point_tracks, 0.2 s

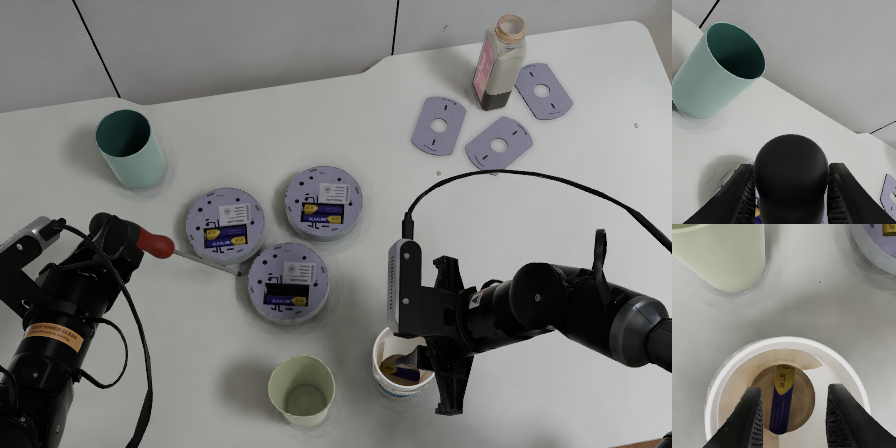R 78 136 839, -52 32 79, 4 -91 40, 26. L -240 13 788, 11 -69 72, 75 -42 -51, 29. Camera 941, 0 -39 -92
0: (478.2, 322.5, 0.744)
1: (406.2, 367.0, 0.830)
2: (406.3, 326.5, 0.848)
10: (62.6, 326.6, 0.701)
11: (119.5, 226.6, 0.775)
12: (91.5, 245.8, 0.800)

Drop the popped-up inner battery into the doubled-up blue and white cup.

0: (477.3, 323.3, 0.744)
1: (405.7, 369.4, 0.829)
2: (405.4, 328.0, 0.848)
10: (62.6, 326.6, 0.701)
11: (113.8, 230.5, 0.780)
12: (97.0, 242.1, 0.795)
